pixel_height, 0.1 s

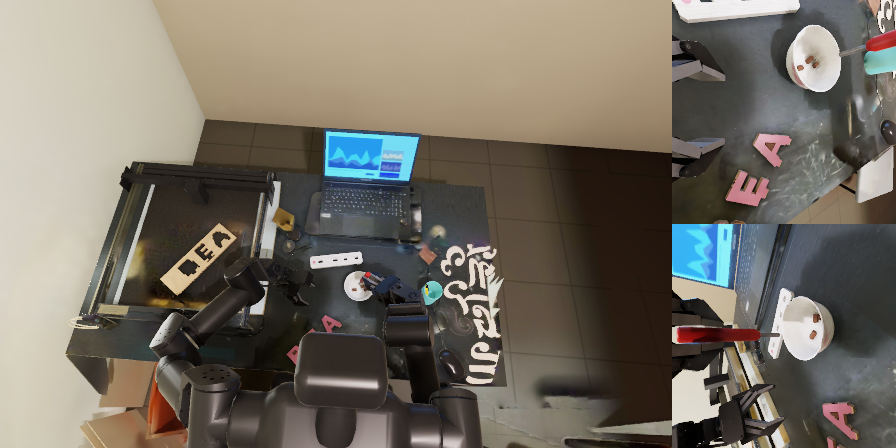R 126 1167 334, -54 62 56, -77 -11 -63, 16. L -74 1301 316, 58 79 -20, -29 -3 -96, 62. Camera 1363, 2 91 41, 100 -2 0

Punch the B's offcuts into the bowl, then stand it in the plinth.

R369279196500500500484 L302312063498518496502
